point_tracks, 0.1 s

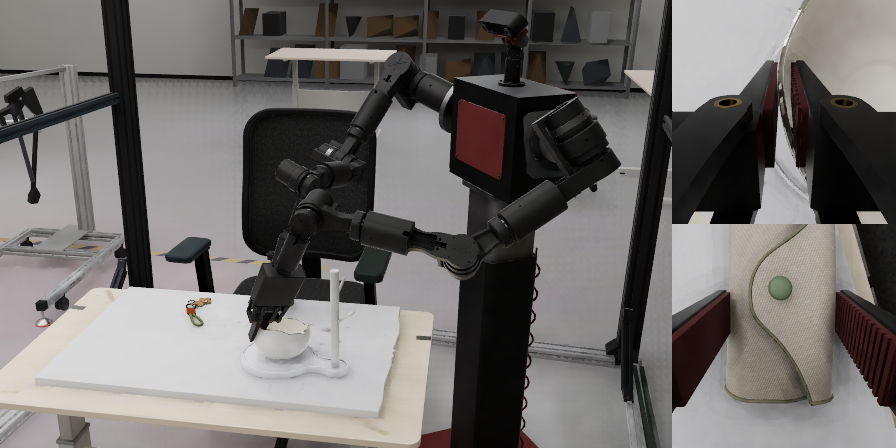R -171 204 2070, -30 83 47, 46 -30 84, 60. L -186 255 1762, -35 72 60, 89 4 46, 7. Camera 920, 0 -94 -34
0: (284.9, 263.2, 2.014)
1: (265.1, 304.5, 2.037)
2: (280.6, 293.3, 2.103)
10: (270.8, 300.0, 1.689)
11: (260.9, 334.0, 1.768)
12: (250.1, 334.2, 1.755)

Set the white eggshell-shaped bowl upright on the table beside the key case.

0: (285.8, 259.5, 2.010)
1: (267.0, 300.2, 2.037)
2: (280.5, 290.5, 2.095)
10: (270.9, 300.0, 1.689)
11: (259.6, 334.0, 1.766)
12: (251.5, 334.2, 1.757)
